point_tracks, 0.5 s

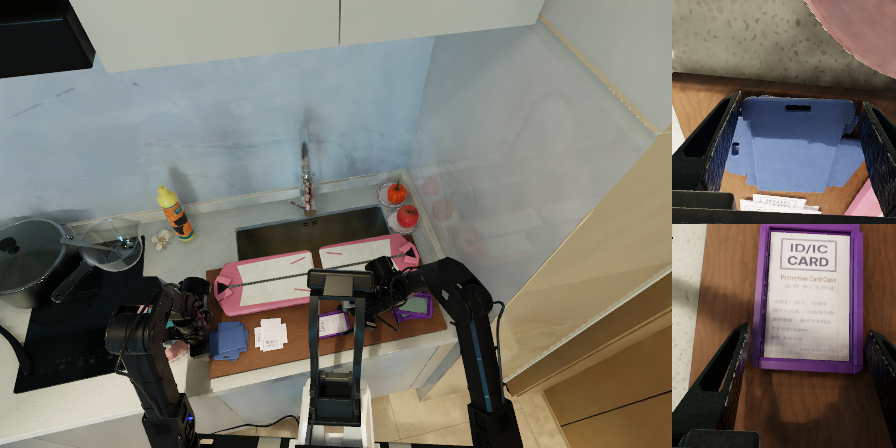R 24 264 1083, -74 50 45, -21 -81 55, 66. L -337 316 1041, 0 58 82, -26 -79 56, 67. Camera 1071, 1 -57 -82
0: (379.3, 302.1, 1.029)
1: (348.4, 335.2, 1.059)
2: (341.5, 305.7, 1.107)
10: (195.2, 327.2, 0.943)
11: (207.0, 328.4, 1.065)
12: (209.7, 359.9, 1.017)

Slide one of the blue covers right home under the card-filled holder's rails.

0: (379.5, 302.5, 1.030)
1: (348.2, 333.3, 1.064)
2: (342.4, 308.6, 1.104)
10: (215.5, 319.3, 0.927)
11: (224.3, 324.8, 1.044)
12: (226.4, 350.6, 1.004)
